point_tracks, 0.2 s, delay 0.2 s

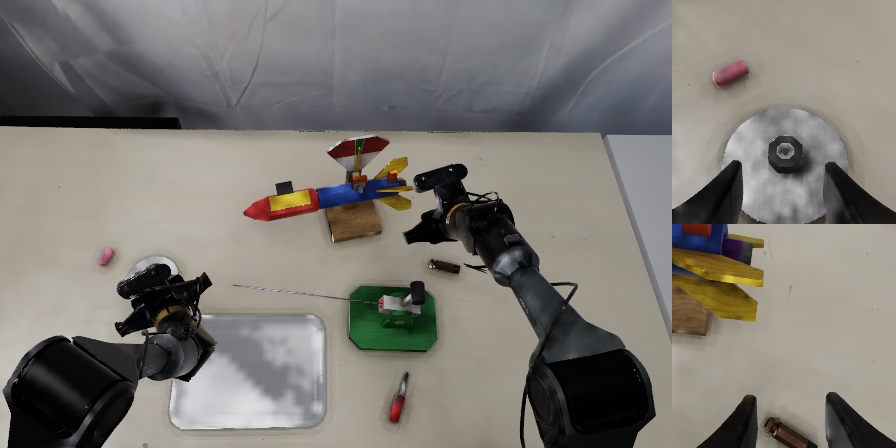R 183 -8 904, -7 -5 100, 94 -34 5, 35. L -320 109 915, -49 -33 81, 82 -48 31, 41. Camera 926, 4 -48 -88
0: (461.8, 222.3, 0.784)
1: (426.0, 224.7, 0.902)
2: (455.0, 214.2, 0.905)
10: (171.5, 317.4, 0.818)
11: (171.3, 276.7, 0.924)
12: (139.5, 294.3, 0.905)

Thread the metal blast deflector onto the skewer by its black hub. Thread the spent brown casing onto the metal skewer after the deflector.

0: (479.7, 225.4, 0.796)
1: (447.0, 241.1, 0.913)
2: (469.7, 221.9, 0.918)
10: (171.3, 317.4, 0.818)
11: (171.2, 276.6, 0.924)
12: (139.3, 294.3, 0.905)
